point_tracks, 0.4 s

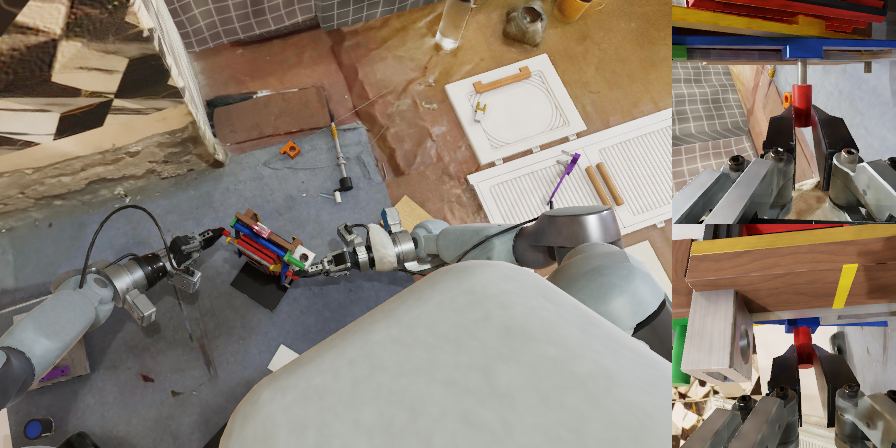R -80 104 1057, -97 24 -9, -2 32 95, 11. L -243 18 1078, 67 -41 62, -29 62 73, 11. Camera 1202, 0 -29 -96
0: (353.4, 260.3, 1.068)
1: (296.7, 272.7, 1.042)
2: (297.6, 276.1, 1.071)
10: (170.3, 258.4, 1.004)
11: (219.2, 237.0, 1.089)
12: (221.0, 228.0, 1.066)

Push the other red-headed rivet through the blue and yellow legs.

0: (353.4, 260.4, 1.068)
1: (296.9, 273.4, 1.047)
2: (297.5, 275.6, 1.066)
10: (171.9, 259.2, 1.004)
11: (221.1, 236.6, 1.085)
12: (222.3, 230.8, 1.071)
